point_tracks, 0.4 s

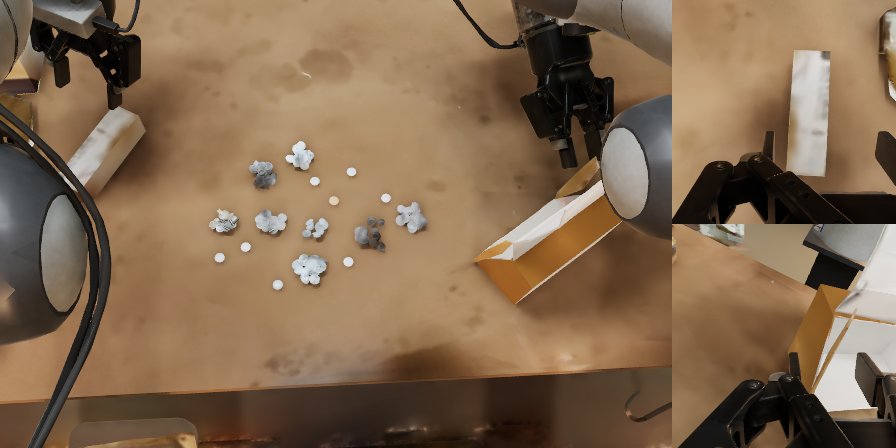R 313 -86 862, 23 97 5, -88 23 -42, 45. L -314 -166 864, -18 72 67, -90 -39 18, 75. Camera 851, 0 -39 -92
0: (561.9, 63.6, 0.857)
1: (600.7, 151.7, 0.876)
2: (563.9, 161.5, 0.849)
10: (81.9, 4.9, 0.783)
11: (57.6, 80.2, 0.872)
12: (120.4, 106.7, 0.855)

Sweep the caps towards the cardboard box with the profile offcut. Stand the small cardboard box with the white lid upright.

0: (563.0, 98.6, 0.873)
1: (605.7, 183.9, 0.883)
2: (568.7, 194.0, 0.857)
10: (97.2, 46.1, 0.831)
11: (72.8, 111.2, 0.922)
12: (130.5, 139.3, 0.904)
